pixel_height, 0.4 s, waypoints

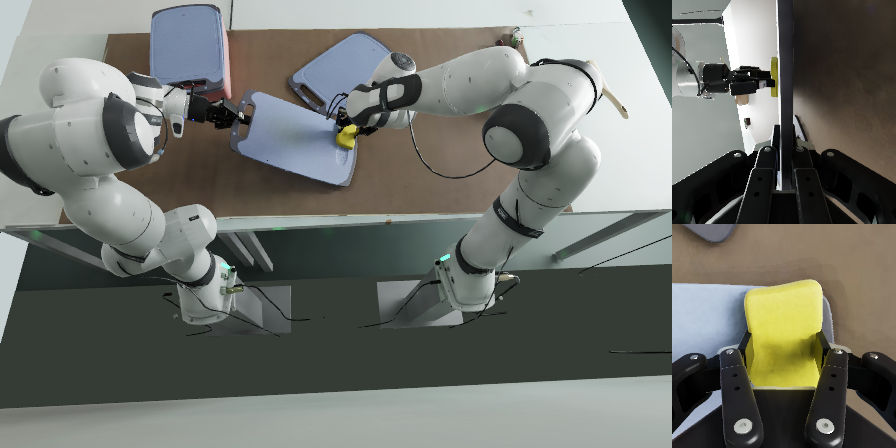R 47 1003 711, -37 93 5, 92 37 -15, 51. L -262 903 684, 91 40 4, -40 91 4, 9. Camera 1041, 1 93 36, 100 -1 0

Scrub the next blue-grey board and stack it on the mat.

R287112085500500498460 L247120139500501500491
